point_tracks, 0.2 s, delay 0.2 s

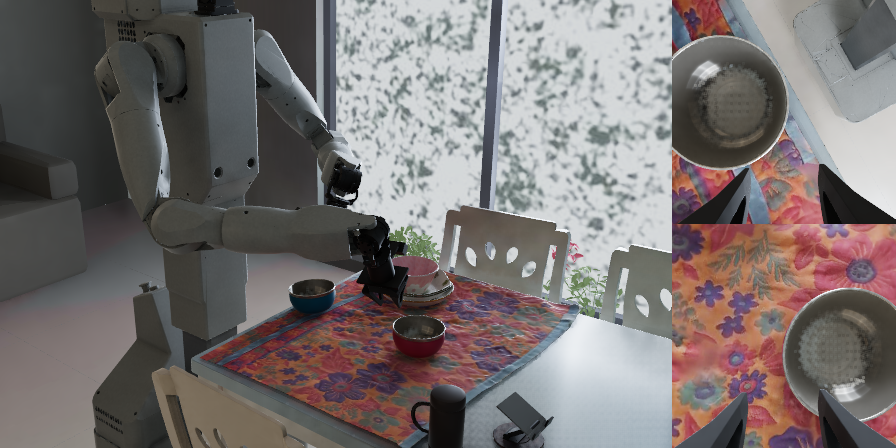R 124 179 1799, 24 74 63, 88 12 -47, 43. L -41 79 2073, -32 94 13, -37 -25 90, 41. Base. Head 0 56. Camera 908, 0 -94 -34
0: (379.6, 264.9, 1.723)
1: (377.7, 299.5, 1.814)
2: (402.7, 304.0, 1.784)
10: (335.0, 211.1, 2.058)
11: (316.4, 250.5, 2.100)
12: (324.5, 257.0, 2.046)
base: (0.000, 0.000, 0.000)
head: (0.000, 0.985)

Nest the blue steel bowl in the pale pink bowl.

0: (379.6, 264.9, 1.723)
1: (377.6, 299.5, 1.814)
2: (402.9, 304.0, 1.784)
10: (328.1, 213.2, 2.049)
11: (307.5, 251.5, 2.093)
12: (315.3, 258.8, 2.038)
head: (0.000, 0.987)
